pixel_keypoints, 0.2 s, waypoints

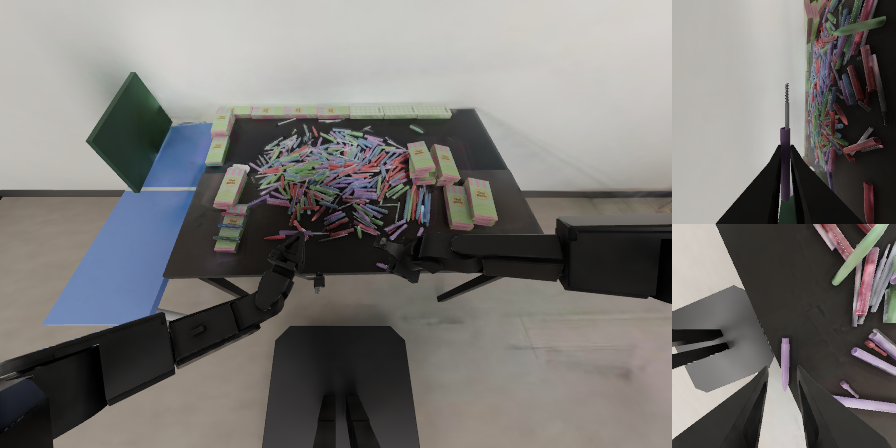R 157 118 608, -33 35 88, 37 -81 46, 32. L -92 32 549, 35 -85 39, 0 42 91, 10. Base. Camera 626, 0 -50 -87

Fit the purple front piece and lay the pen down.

R583548512552575508557548513 L443585500465521494464516507
